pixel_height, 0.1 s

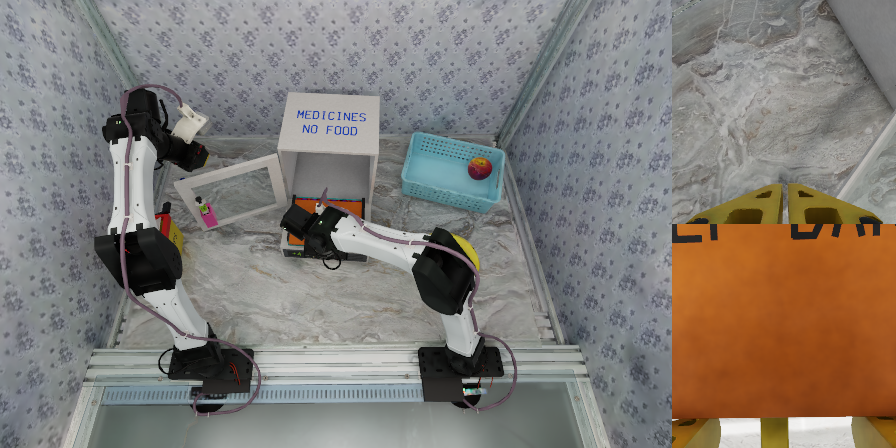R -27 875 432, 1 94 34, 100 1 -5, 54. L -334 706 602, 29 83 48, 85 1 -52, 0. Camera 978, 0 86 50, 100 0 0

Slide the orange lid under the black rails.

R325247089500500499501 L202157270499500500500
